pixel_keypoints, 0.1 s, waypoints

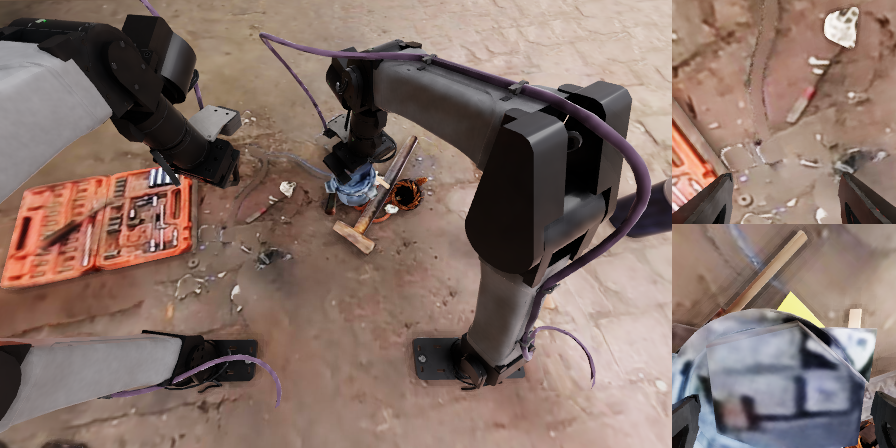R 48 -124 553, -3 31 95, 78 -58 22, 90. L -213 -89 450, 3 21 98, 95 30 -9, 54. Camera 554, 0 -38 -92

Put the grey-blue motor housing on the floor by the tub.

R530368506502439505539402505 L342375502405437501366420503
